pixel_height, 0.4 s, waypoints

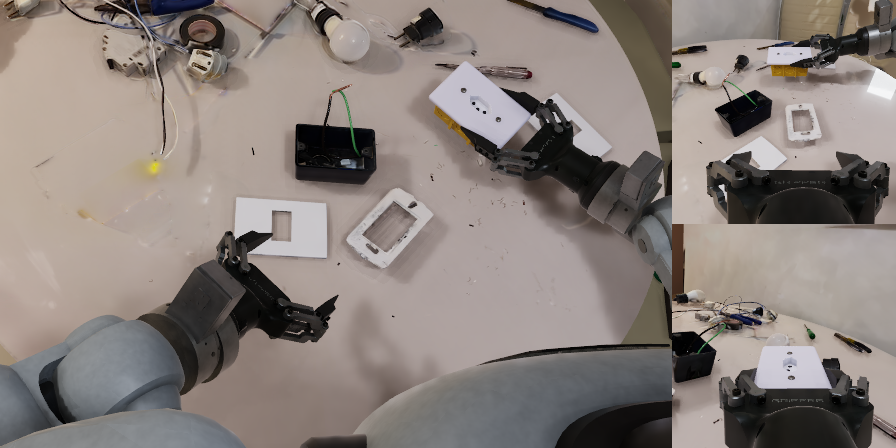R 339 762 572, -70 20 68, 66 -19 73, 79. L 97 741 318, 56 55 62, 74 0 -67, 100. Camera 850, 16 88 44, 98 -18 0

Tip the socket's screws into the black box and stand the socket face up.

R413094123539469475481 L305265109500500500501
